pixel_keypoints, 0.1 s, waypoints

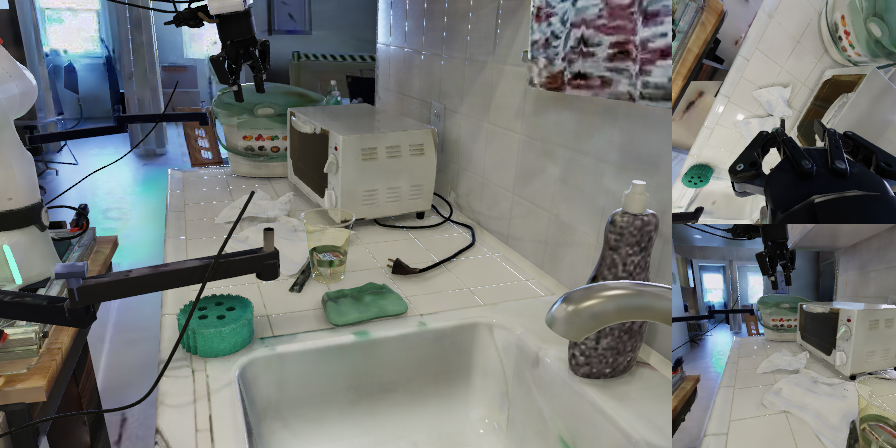R -180 -273 1149, 13 86 50, 65 -45 61, 55. Camera 429, 0 -93 -36

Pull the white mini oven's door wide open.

R414226519415321525445299517
